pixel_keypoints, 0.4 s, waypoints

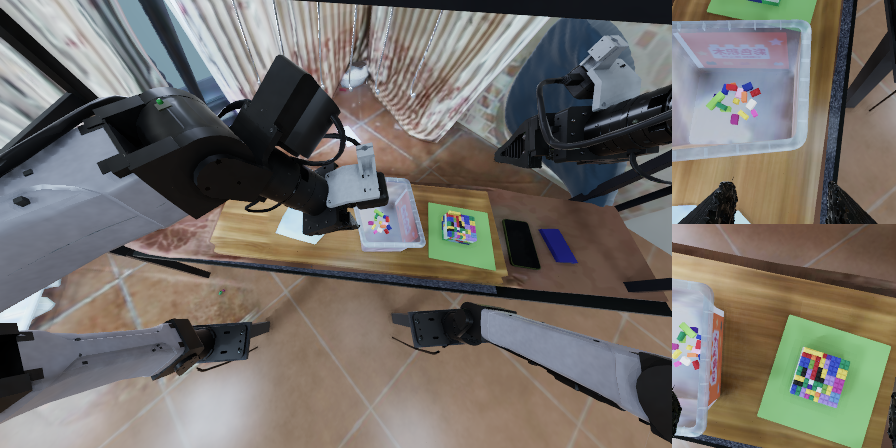R 328 -120 322, -7 -8 99, 100 -7 6, 94. L 28 -16 341, 63 26 74, 5 93 -36, 43. Camera 550, 2 -41 -91

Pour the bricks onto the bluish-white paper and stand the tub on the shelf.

L470444476523508473521463468
